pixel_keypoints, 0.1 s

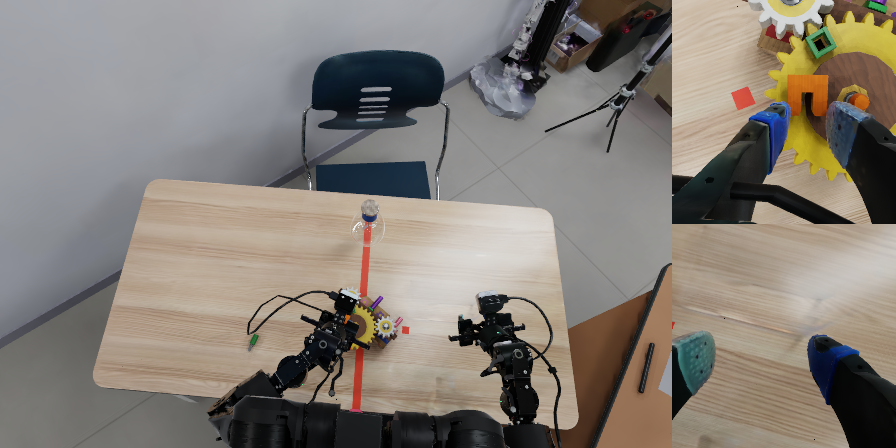R 318 214 1122, -11 -23 97, 99 -14 8, 50. L 16 234 1154, 21 -6 98, 91 37 -17, 21. Camera 1249, 1 -44 -90

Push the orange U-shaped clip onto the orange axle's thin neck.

R658673500620641500651634500 L500671501514652503506647499
